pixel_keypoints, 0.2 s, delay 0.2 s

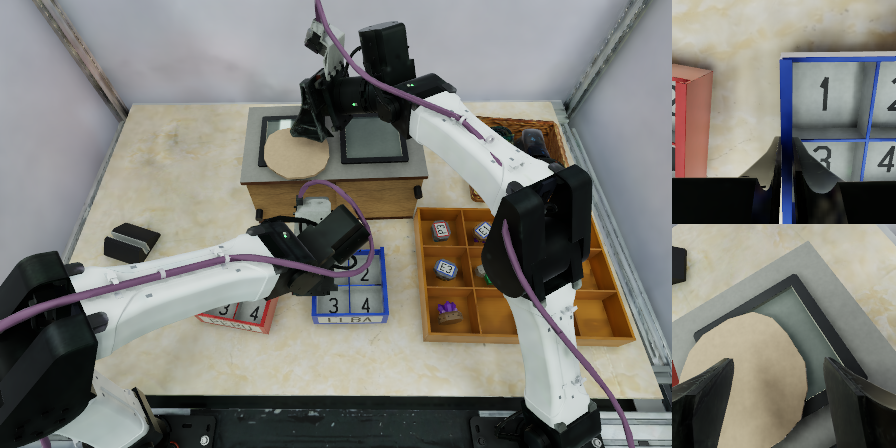R -57 -194 694, -86 -11 51, 44 -66 60, 65. L -39 101 693, 2 1 100, 100 -2 -2, 7. Camera 709, -2 -50 -87

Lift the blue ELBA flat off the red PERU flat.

R527338500456360498481324502 L474609514484590512474590511
